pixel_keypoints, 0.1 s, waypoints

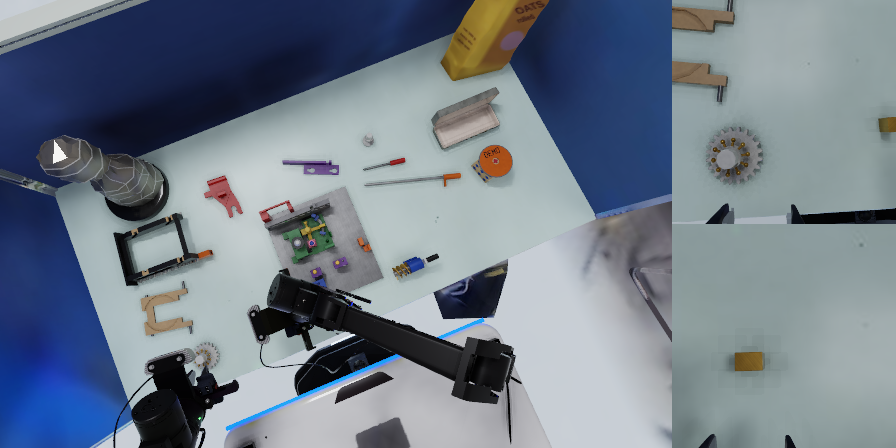R -115 196 879, -46 29 84, -32 -94 15, 29. L -257 280 746, -12 -30 95, 95 -30 2, 26. Camera 968, 0 -15 -99

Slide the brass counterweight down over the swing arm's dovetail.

R466624502450654499441618501 L347797494370718495350729494
